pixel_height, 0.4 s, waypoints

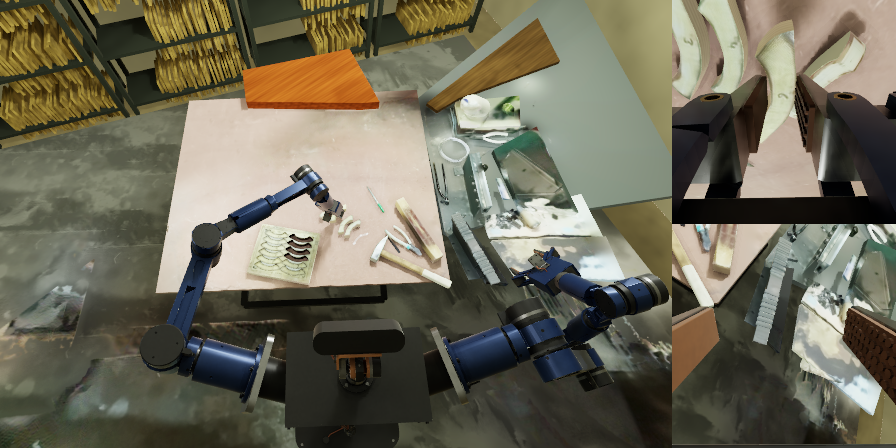R 533 984 388, -2 81 59, 78 -36 52, 74. L -7 1265 702, 14 94 30, -91 1 41, 18. Camera 1332, 0 89 46, 100 0 0

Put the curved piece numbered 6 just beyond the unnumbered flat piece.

R524262348 L336215055501497500482
